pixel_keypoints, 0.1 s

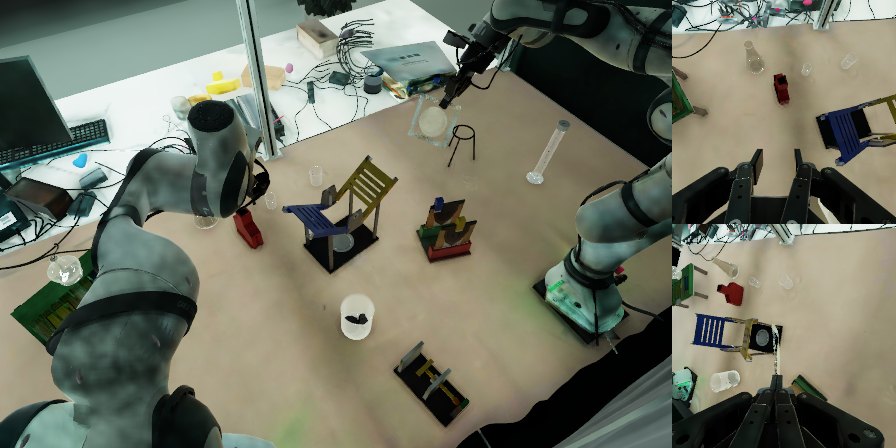R 308 -340 1189, -48 68 56, 57 -25 78, 0. L -213 -49 968, -5 35 94, 91 -37 19, 40. Camera 1154, 0 -60 -80

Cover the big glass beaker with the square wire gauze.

R632271475602328476604328471 L400434500420463499397474500
